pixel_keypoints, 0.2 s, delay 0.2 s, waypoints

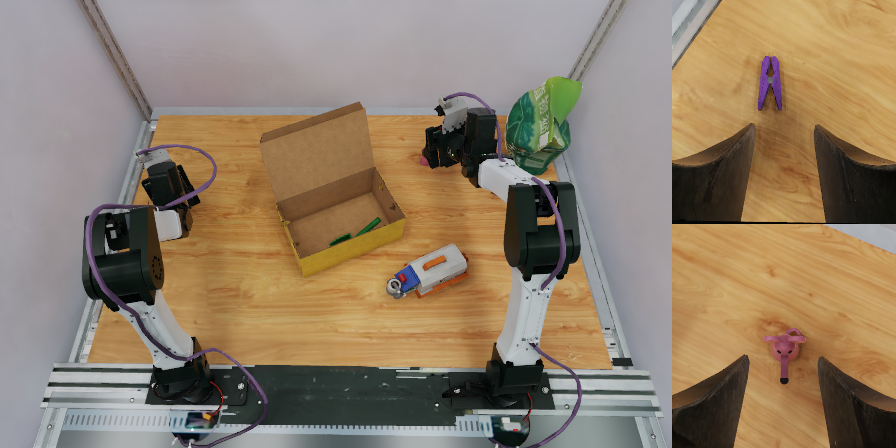R 249 -189 1119, -36 -42 83, 91 -37 20, 57. L -398 -73 1106, -38 -41 83, 89 -42 19, 45. Camera 956, -1 -50 -87

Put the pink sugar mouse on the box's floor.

R626410502583397502612380503 L345485503355448503327466502
